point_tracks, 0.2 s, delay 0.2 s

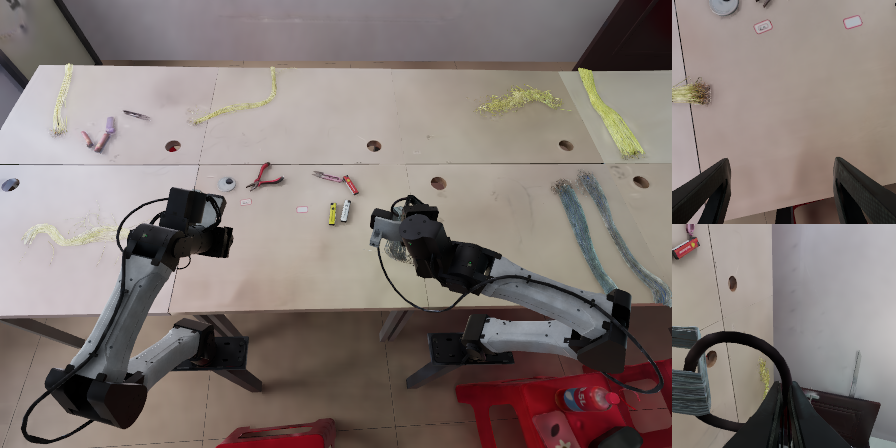R 167 -50 804, -5 -70 72, -1 -72 -70, 7. L -284 32 852, 5 -1 100, 98 17 -5, 67. Camera 968, 2 -50 -86
0: (422.8, 240.9, 0.719)
1: (410.1, 206.2, 0.814)
2: (411.7, 197.1, 0.795)
10: (193.1, 240.1, 0.732)
11: (233.7, 240.5, 0.850)
12: (198.3, 234.4, 0.854)

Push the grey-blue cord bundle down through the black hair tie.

0: (431.3, 237.3, 0.711)
1: (422.8, 192.1, 0.784)
2: (424.8, 186.3, 0.767)
10: (190.7, 240.9, 0.725)
11: (233.5, 241.7, 0.841)
12: (197.8, 234.9, 0.849)
